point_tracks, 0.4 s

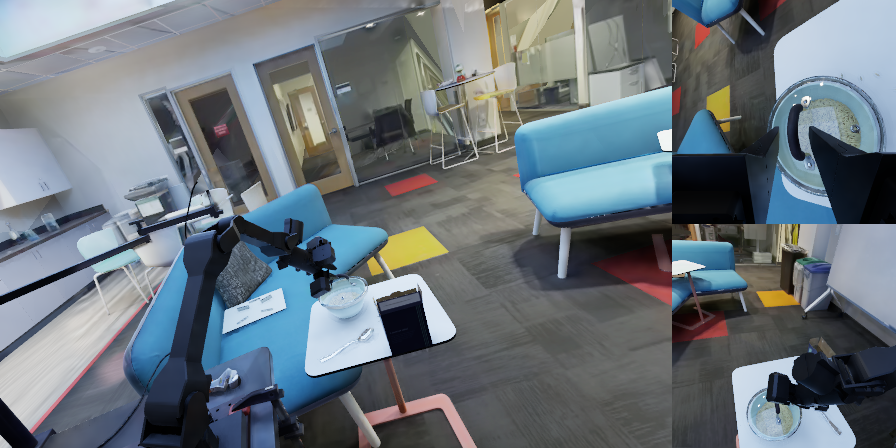R -6 152 1019, 70 37 61, 12 78 -62, 27. Camera 623, -29 -90 -33
0: (305.0, 261.1, 0.945)
1: (333.1, 266.3, 1.033)
2: (334.9, 279.5, 1.004)

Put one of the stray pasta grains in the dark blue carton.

0: (303.3, 260.2, 0.939)
1: (332.0, 267.5, 1.022)
2: (333.2, 277.1, 1.001)
